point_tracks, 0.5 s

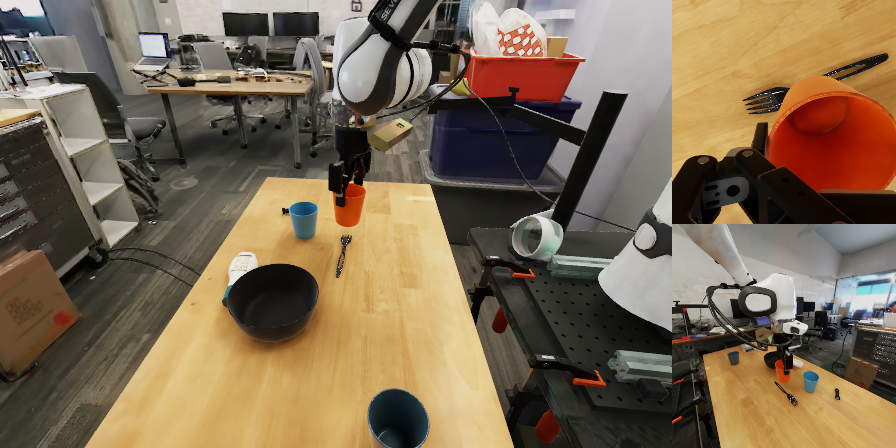R 31 -59 742, -3 85 53, -52 44 -73, 77. Camera 507, 0 -84 -54
0: (352.4, 146.7, 0.678)
1: (359.4, 190.0, 0.778)
2: (338.6, 206.5, 0.707)

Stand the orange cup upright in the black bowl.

0: (304.8, 169.2, 0.564)
1: (313.3, 219.7, 0.652)
2: (302.6, 235.2, 0.606)
